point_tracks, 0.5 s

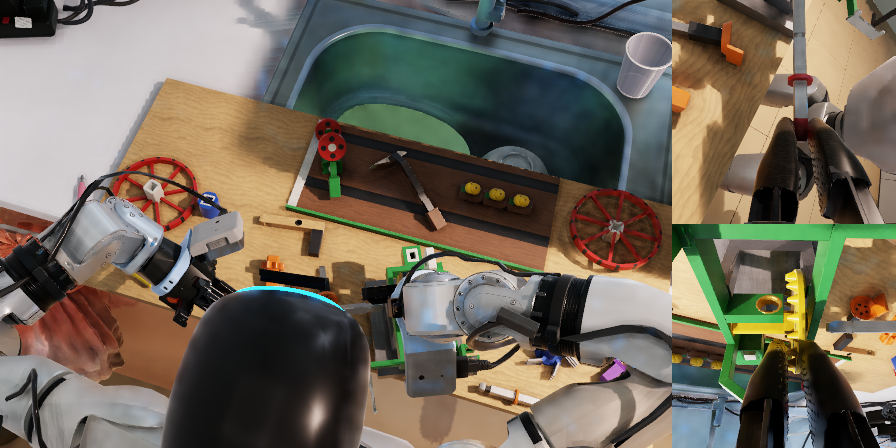R 79 82 799, -5 7 100, -99 10 -6, 9. L -99 104 816, 74 57 36, 9 44 -89, 9. Camera 860, 0 -47 -88
0: (428.5, 303.4, 0.679)
1: (421.9, 298.1, 0.800)
2: (395.6, 301.0, 0.798)
10: (156.8, 257.8, 0.774)
11: (246.3, 325.0, 0.803)
12: (246.7, 310.6, 0.829)

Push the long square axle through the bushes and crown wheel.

0: (429.3, 303.8, 0.679)
1: (417.9, 298.7, 0.800)
2: (399.7, 300.8, 0.798)
10: (164.3, 259.6, 0.773)
11: (253.1, 324.6, 0.808)
12: (253.2, 314.5, 0.826)
